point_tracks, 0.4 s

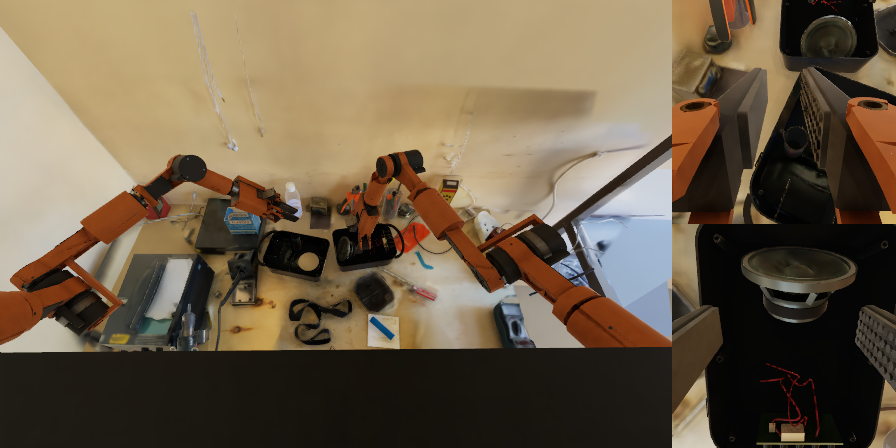R 62 55 922, -15 57 81, -18 -82 54, 71. L -130 -28 867, 66 30 69, 20 82 -54, 20. Base. Camera 892, 0 -55 -83
0: (364.1, 219.5, 0.825)
1: (358.7, 254.1, 0.897)
2: (352.5, 229.5, 0.947)
10: (258.5, 200.2, 0.785)
11: (293.3, 219.9, 0.856)
12: (291.8, 209.2, 0.878)
base: (0.000, 0.000, 0.000)

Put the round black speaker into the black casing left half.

0: (363.9, 219.5, 0.824)
1: (358.9, 254.2, 0.897)
2: (352.6, 229.2, 0.947)
10: (256.7, 199.9, 0.783)
11: (291.7, 219.9, 0.855)
12: (290.1, 208.7, 0.877)
